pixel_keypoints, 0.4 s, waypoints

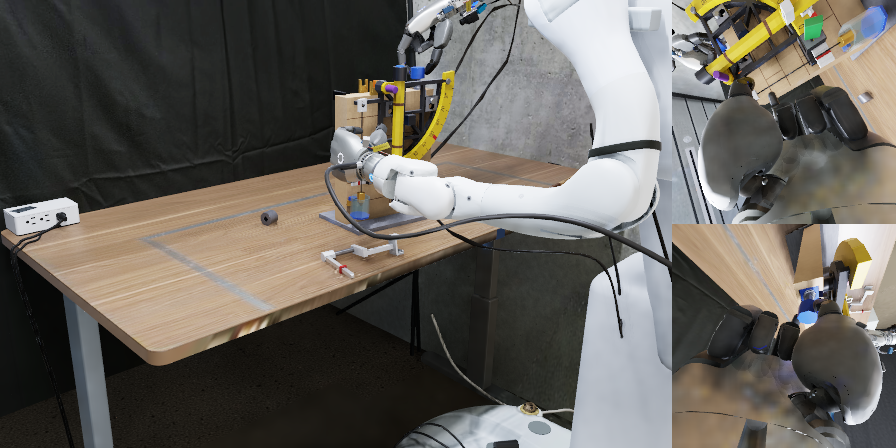R 189 -349 1550, 1 95 32, 94 11 -34, 28, tips -80 -144 223, -78 -182 224, -38 -138 130, -17 -140 127, 0 -149 119. L 68 -187 1372, 44 -26 86, -88 8 48, 30, tips -56 151 219, -57 192 220, -22 149 125, -2 151 121, 15 158 110. Camera 496, 0 -95 -32

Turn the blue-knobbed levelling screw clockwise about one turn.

R585189498576271501591273497i500500500 L508375500524364499544359501t499499500i500500500l500500500
